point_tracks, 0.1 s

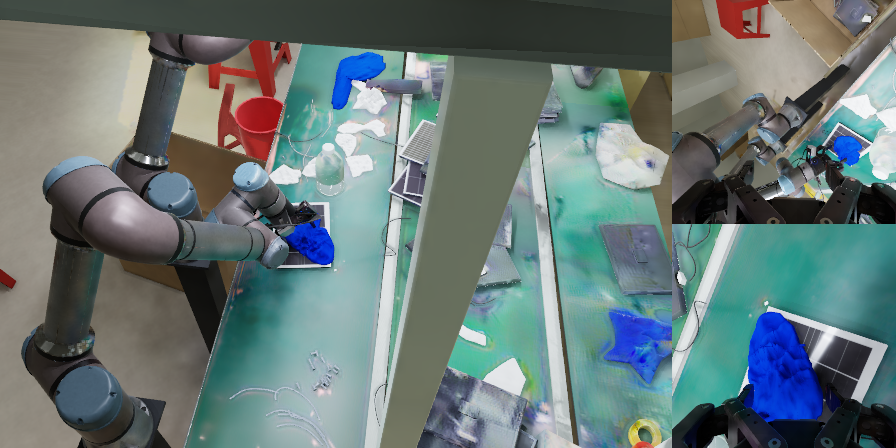R -103 27 1594, 34 46 82, -86 51 8, 88. L -203 -504 1559, -36 93 -5, 75 32 57, 87. Camera 1320, 0 -61 -79
0: (281.6, 213.7, 1.495)
1: (315.8, 224.1, 1.589)
2: (283.4, 243.2, 1.598)
10: (278.9, 2.8, 1.565)
11: (278.6, 51.8, 1.590)
12: (246.7, 32.2, 1.529)

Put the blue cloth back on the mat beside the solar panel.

0: (281.5, 215.4, 1.500)
1: (315.5, 225.8, 1.594)
2: (283.2, 244.8, 1.603)
10: (278.8, 2.8, 1.565)
11: (278.7, 51.9, 1.590)
12: (246.6, 32.1, 1.528)
